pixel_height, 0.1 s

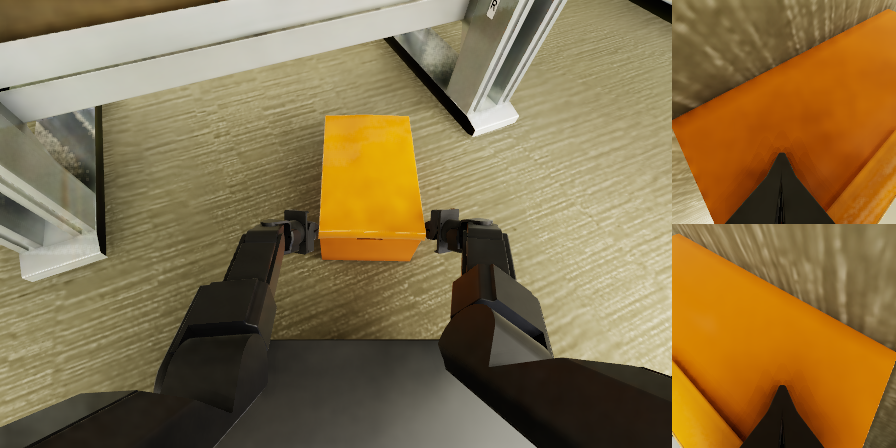R 219 673 381, -52 66 54, 0 63 -78, 0. L -47 678 382, 54 65 54, -1 -63 77, 0. Base. Camera 777, 0 87 50, 100 0 0

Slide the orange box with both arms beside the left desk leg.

R420226104500500500500 L318227099499500500500 B500510510
